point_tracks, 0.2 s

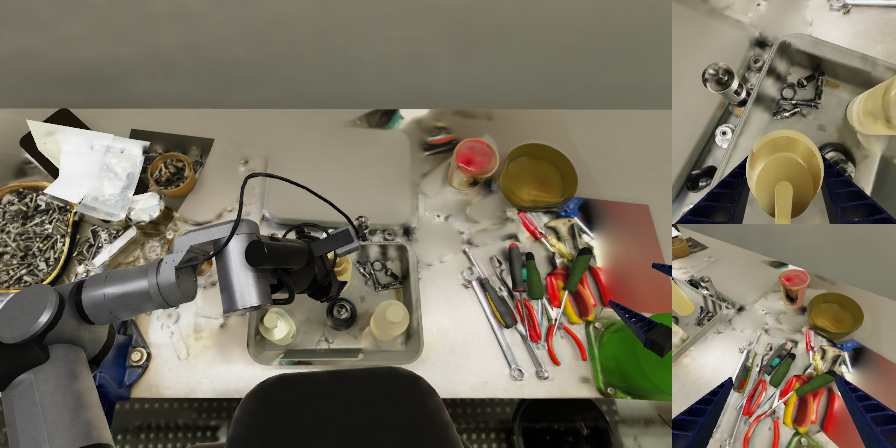R 477 97 638, -47 -42 78, 82 -53 21, 103. L 4 87 789, 51 9 85, 39 86 -33, 59. Camera 866, 0 -36 -93
0: (730.6, 332.9, 0.545)
1: (611.0, 307.5, 0.625)
2: (662.6, 263.9, 0.651)
10: (302.3, 268.6, 0.687)
11: (346.1, 286.8, 0.776)
12: (330.5, 250.8, 0.802)

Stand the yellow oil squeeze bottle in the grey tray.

10: (302.3, 268.7, 0.687)
11: (342.8, 279.2, 0.782)
12: (333.7, 258.3, 0.797)
